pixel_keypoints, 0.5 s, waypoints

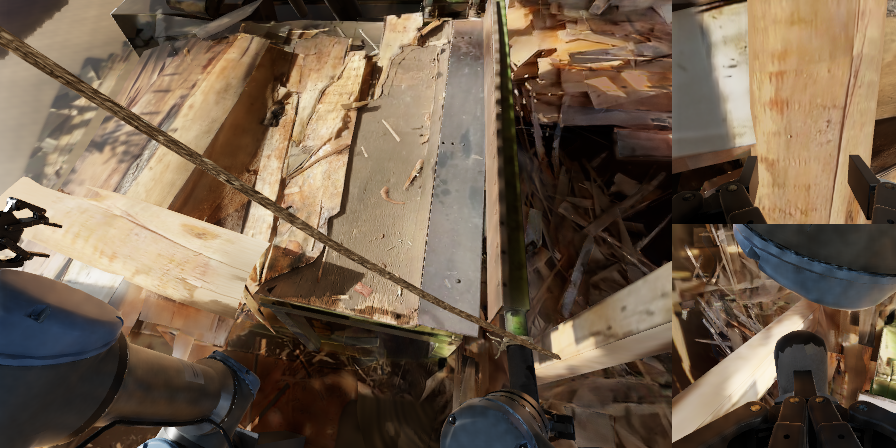R 291 290 512, 54 33 77, -83 10 55, 0. L -628 35 728, 23 21 95, 28 -95 15, 62. Camera 861, -12 -51 -85

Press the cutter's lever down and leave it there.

R670797550686785544675782538 L151509499223499498209549501
